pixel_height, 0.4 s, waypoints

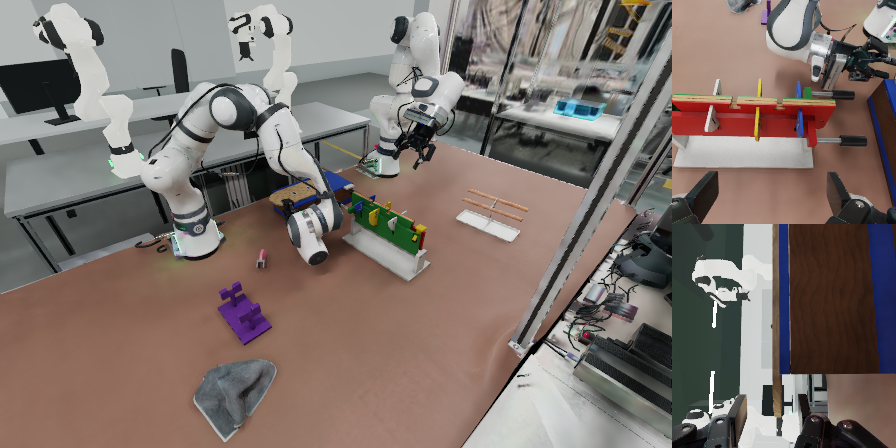R -208 665 1067, -45 0 89, 2 100 1, 44. L 251 477 1063, -51 77 -39, -68 -8 73, 85. Camera 775, 0 58 82, 100 0 0

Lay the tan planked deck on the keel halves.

R285205106500503502501 L415162310488498500499
